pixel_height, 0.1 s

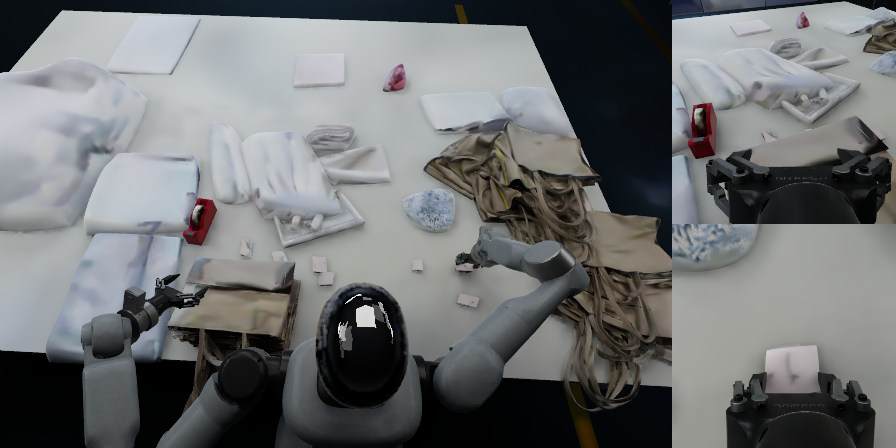R 540 1315 671, 4 97 24, 98 1 -20, 60. L -411 1022 465, 33 58 75, 92 0 -40, 102. Camera 1343, 1 84 55, 100 -2 0

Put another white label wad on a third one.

R465266024500499499497
